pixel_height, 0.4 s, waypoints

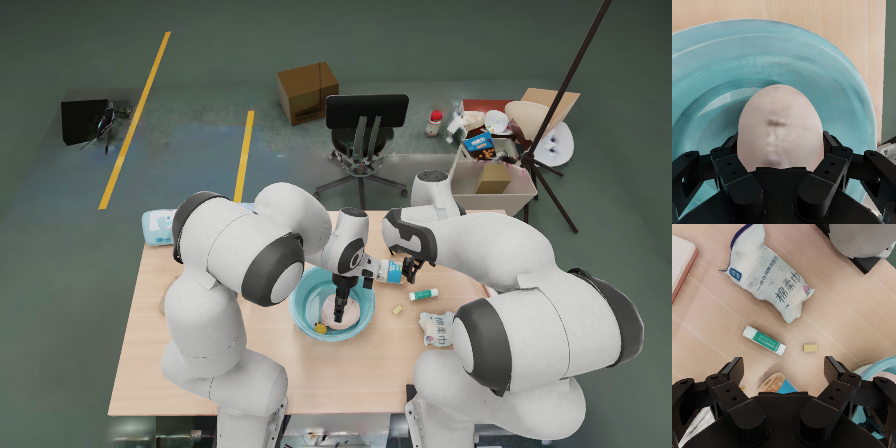R 253 984 482, 9 96 -26, -76 -11 -64, 85. L 27 1092 412, -9 89 -45, -18 -45 -87, 76. Camera 1147, 1 84 55, 100 -1 0

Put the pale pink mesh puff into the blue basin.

R422272163500500500501 L341309057500500500509
